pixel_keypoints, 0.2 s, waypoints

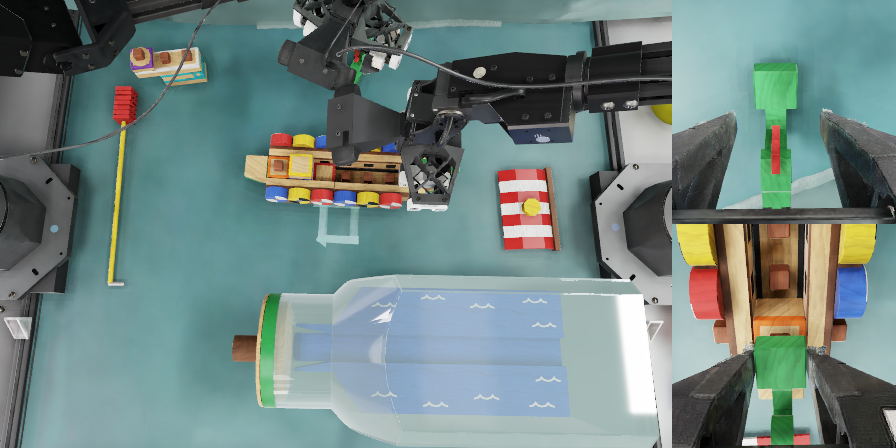R 110 -77 618, 1 20 98, 4 -98 20, 27. L 21 -242 671, -1 20 98, -90 -44 8, 45. Camera 667, 1 -21 -98

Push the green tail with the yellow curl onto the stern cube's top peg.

R600365506581428509581407500 L519171500493239501535268500
